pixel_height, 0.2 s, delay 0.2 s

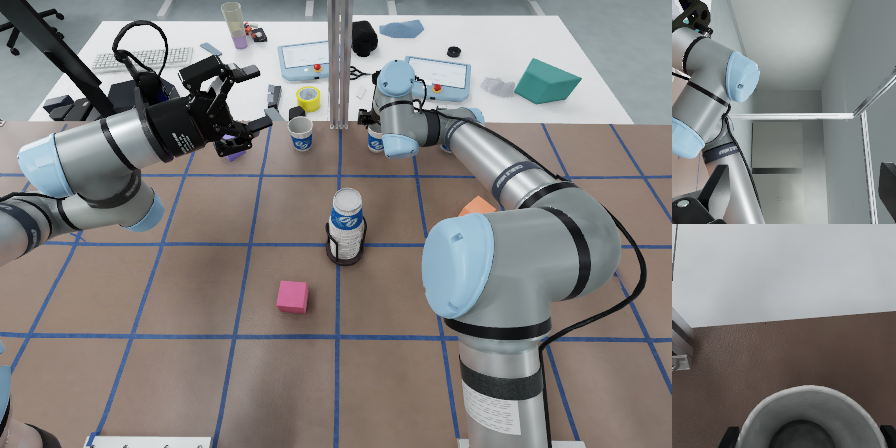R 139 654 725, 4 87 49, 100 0 -9, 80. L -111 306 406, 87 0 50, 0 -100 0, 88. Camera 734, 0 87 49, 100 0 0

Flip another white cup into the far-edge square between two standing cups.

R380127078500500500507 L265097428500500500500
